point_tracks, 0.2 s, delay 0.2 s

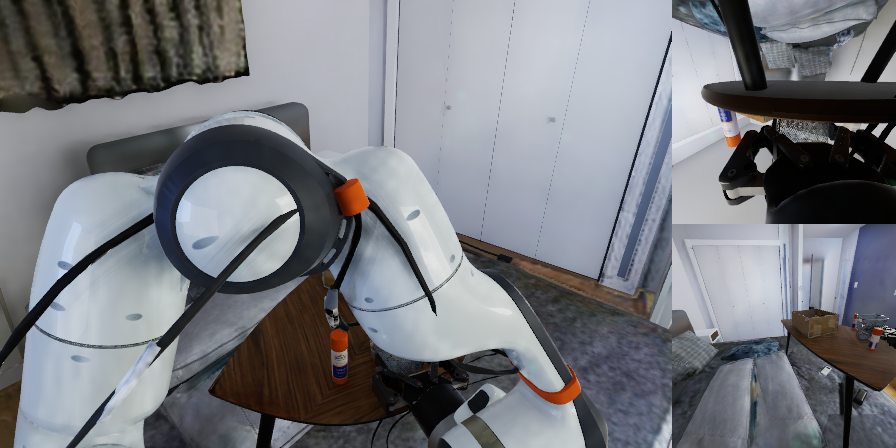R 106 218 738, -35 -40 85, -94 16 -31, 78. Camera 570, -2 -89 -45
0: (436.9, 405.5, 0.636)
1: (423.9, 345.1, 0.753)
2: (372.0, 359.8, 0.723)

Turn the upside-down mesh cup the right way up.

0: (441.2, 408.7, 0.643)
1: (417.5, 349.9, 0.753)
2: (387.3, 358.9, 0.735)
